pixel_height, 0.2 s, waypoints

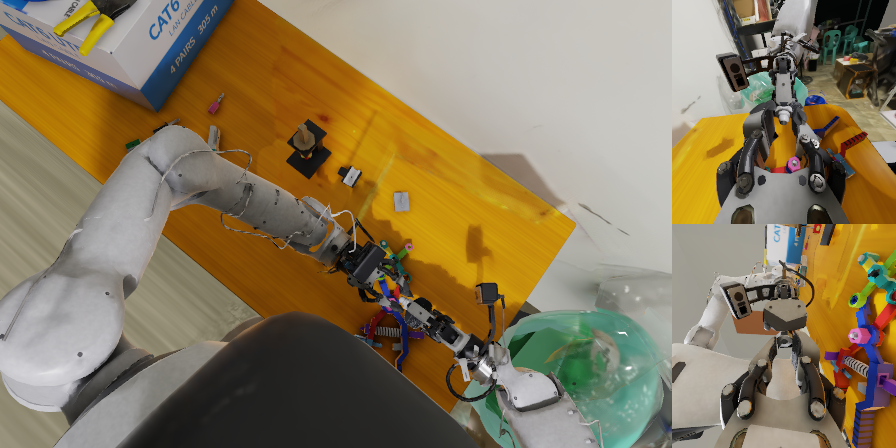R 143 877 62, -78 8 62, 15 99 6, 20. L 129 880 74, 78 -6 -62, -61 14 -78, 20. Camera 1039, 0 97 25, 100 0 0

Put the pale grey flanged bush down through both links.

R412307163500500500488 L404301160499500499512
